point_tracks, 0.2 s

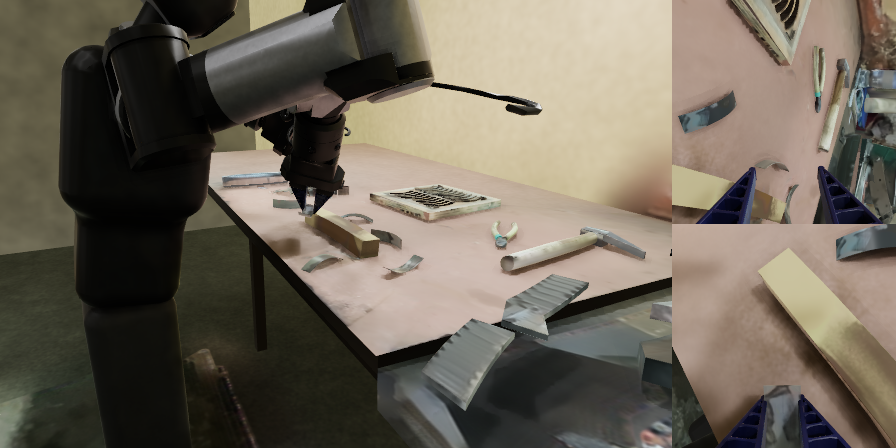R -55 -33 974, -13 61 78, 97 24 -3, 22. L -28 -162 1082, 85 53 5, 49 -75 -44, 43. Camera 328, 0 -95 -30
0: (314.8, 166.8, 0.880)
1: (299.7, 205.3, 0.975)
2: (319.3, 210.2, 0.974)
10: (279.0, 124.6, 1.076)
11: (330.4, 141.6, 1.068)
12: (317.2, 163.9, 1.095)

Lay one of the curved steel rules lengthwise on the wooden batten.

0: (330.9, 158.6, 0.865)
1: (316.5, 198.7, 0.960)
2: (325.8, 202.0, 0.959)
10: (277.0, 127.0, 1.065)
11: (329.2, 141.2, 1.048)
12: (317.0, 165.2, 1.073)
